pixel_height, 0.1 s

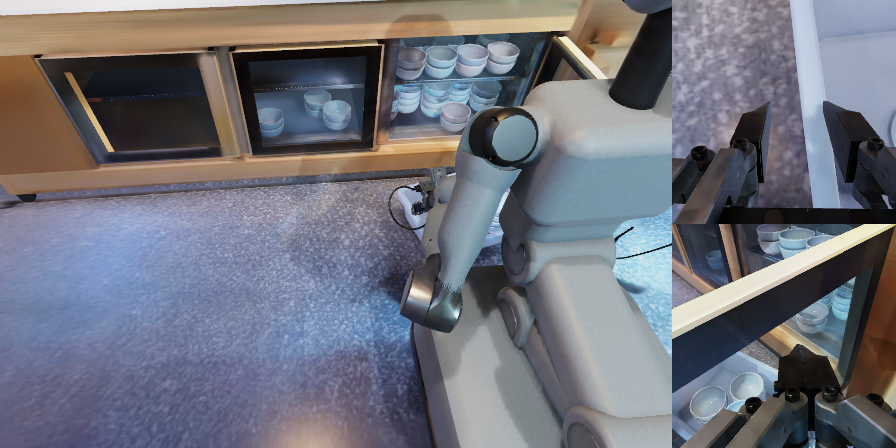R 821 603 994, -74 39 55, 59 0 80, 0. L 273 1006 885, -13 85 52, 97 0 25, 34. Camera 1198, 0 77 64, 100 0 0

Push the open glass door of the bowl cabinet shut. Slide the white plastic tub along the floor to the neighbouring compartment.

R633088587499497500500 L420212189498498500499
